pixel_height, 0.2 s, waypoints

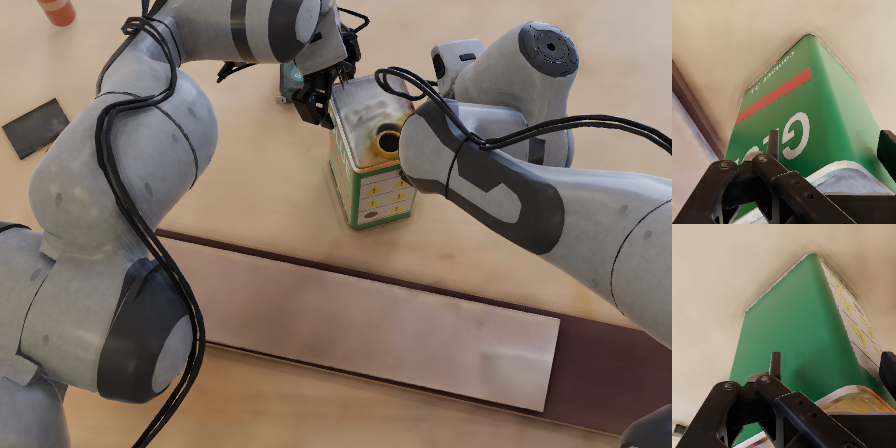R 120 900 466, -28 95 14, -47 -1 -88, 73. L 5 901 551, 24 96 -13, 48 0 88, 73. Camera 1099, 0 93 37, 100 0 0

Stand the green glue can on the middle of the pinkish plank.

R417158200500500500501 L339106198500500500499
